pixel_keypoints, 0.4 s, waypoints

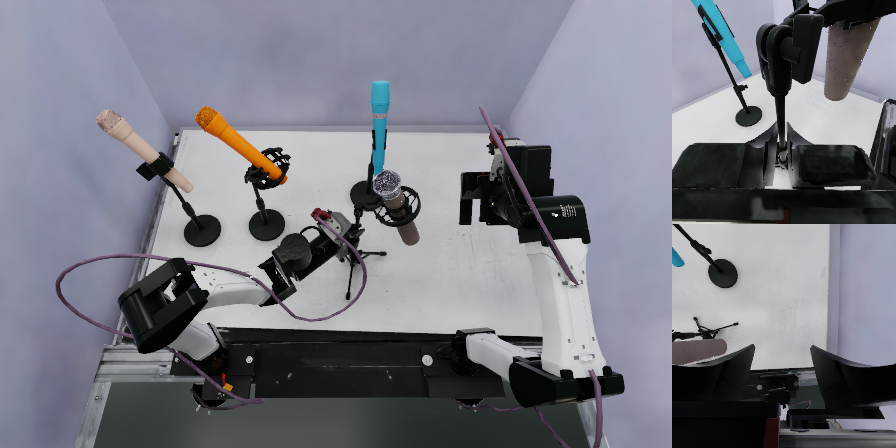R 318 -30 764, 9 -22 97, 100 -2 -10, 86. L 55 10 868, 77 -57 28, 64 67 -39, 9. Camera 966, 0 -50 -87

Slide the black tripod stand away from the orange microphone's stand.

R670497500 L483554499521506504515499499
